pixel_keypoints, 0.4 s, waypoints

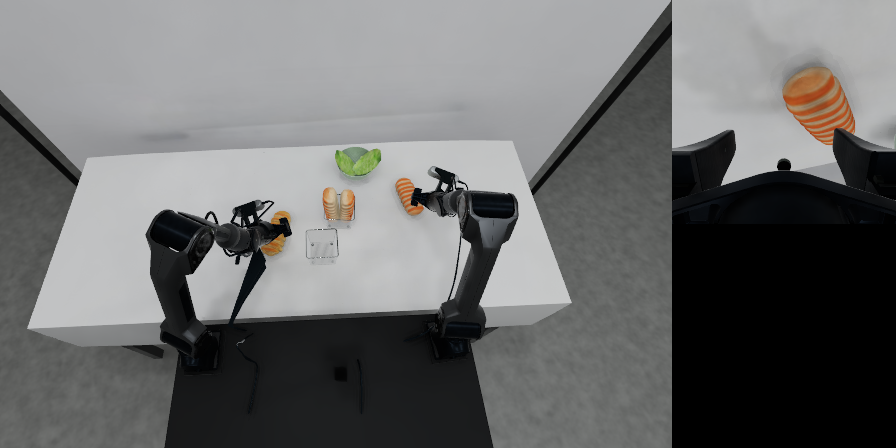R 298 -75 1171, 1 -9 100, -97 -24 -1, 88. L -195 21 1120, 14 -9 99, -94 29 16, 93. Camera 1071, 1 -48 -87

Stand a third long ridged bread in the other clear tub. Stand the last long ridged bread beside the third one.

R600477511599463513566477500 L416546488411525485449538490
